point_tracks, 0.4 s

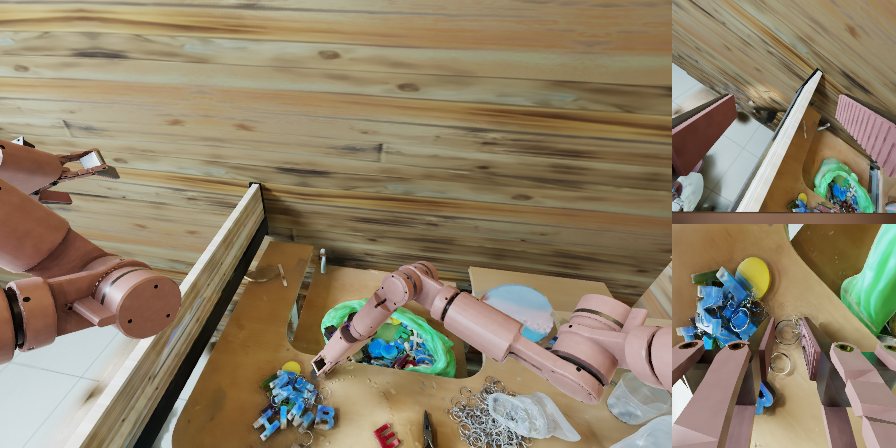R -35 337 734, -42 69 58, 76 -8 65, 23. L -410 -64 540, 0 0 100, 88 -47 0, 81. Base. Camera 743, 0 -79 -61
0: (343.7, 346.3, 0.664)
1: (313.5, 374.5, 0.721)
2: (328.1, 367.4, 0.748)
10: (23.6, 175.1, 0.420)
11: (119.6, 172.1, 0.540)
12: (66.6, 200.4, 0.540)
base: (0.000, 0.000, 0.000)

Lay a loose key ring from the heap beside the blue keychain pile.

0: (343.7, 346.3, 0.664)
1: (311.2, 375.6, 0.717)
2: (330.2, 366.4, 0.752)
10: (23.3, 175.2, 0.420)
11: (119.3, 172.0, 0.540)
12: (66.4, 200.4, 0.540)
base: (0.000, 0.000, 0.001)
